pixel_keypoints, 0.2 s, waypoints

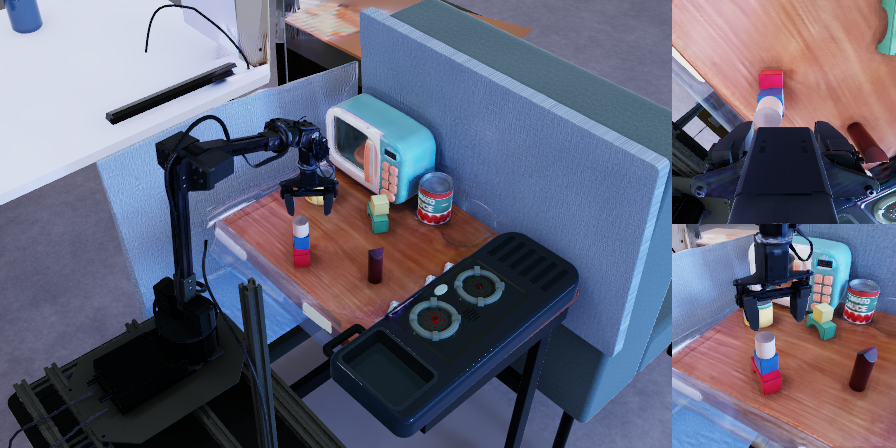R -48 -32 1425, -1 75 66, 100 -2 4, 56. Camera 1058, -1 -74 -67

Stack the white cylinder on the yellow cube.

R465395504444477503489472504
